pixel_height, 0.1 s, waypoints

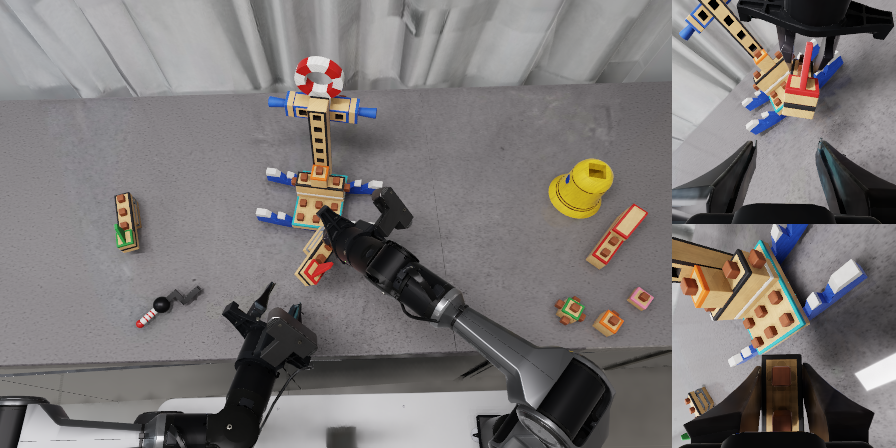R -18 780 340, -35 77 53, 59 62 -51, 31. L -103 751 216, 19 42 89, 70 57 -42, 49. Camera 888, -2 91 42, 100 2 0

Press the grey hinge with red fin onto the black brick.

R368232128492522516469 L289282136498496491501
